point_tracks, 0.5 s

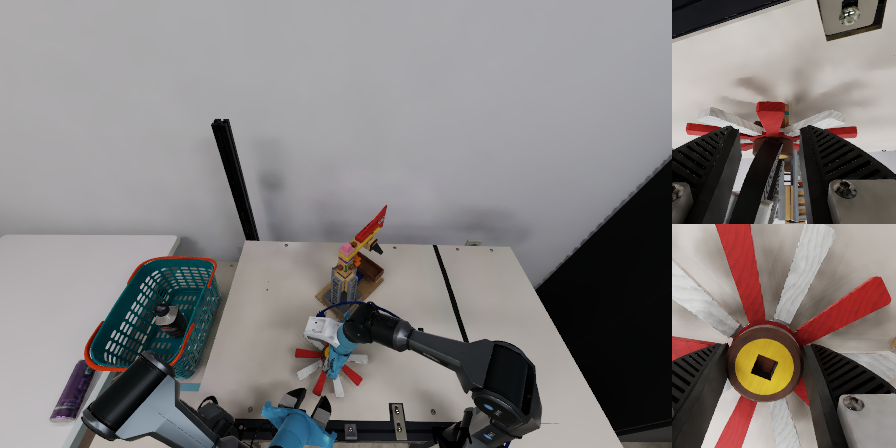R -13 356 754, -29 61 74, 29 -67 68, 51. L -57 423 666, 22 4 97, -94 -27 23, 39. Camera 853, 3 -70 -71
0: (344.9, 340.1, 0.666)
1: (327.1, 366.4, 0.730)
2: (335.0, 340.7, 0.778)
10: (293.9, 432.3, 0.549)
11: (301.5, 393.0, 0.673)
12: (323.6, 402.9, 0.659)

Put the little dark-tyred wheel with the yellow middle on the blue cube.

0: (344.2, 338.1, 0.664)
1: (324.7, 367.0, 0.724)
2: (334.6, 335.3, 0.782)
10: (294.0, 432.3, 0.550)
11: (301.4, 392.8, 0.673)
12: (323.6, 402.9, 0.660)
